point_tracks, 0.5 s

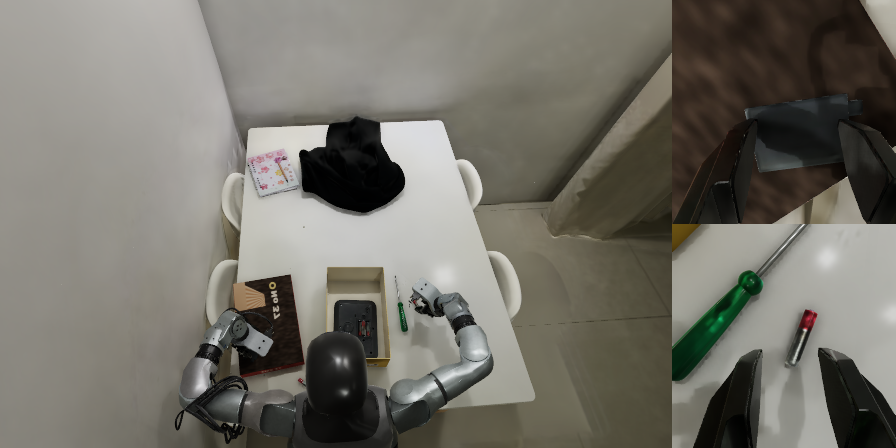R 266 255 1166, -34 21 92, 70 -59 39, 30. L -239 363 1095, 20 62 76, -47 74 -48, 47. Camera 1164, 1 -54 -84
0: (444.0, 305.2, 1.056)
1: (415.8, 311.0, 1.156)
2: (425.7, 300.0, 1.176)
10: (238.6, 330.7, 1.004)
11: (248.1, 357.6, 1.079)
12: (261.2, 337.3, 1.111)

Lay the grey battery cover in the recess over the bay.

0: (444.7, 305.8, 1.061)
1: (416.2, 309.7, 1.163)
2: (426.6, 299.3, 1.182)
10: (238.6, 330.8, 1.005)
11: (248.2, 357.6, 1.079)
12: (261.2, 337.3, 1.112)
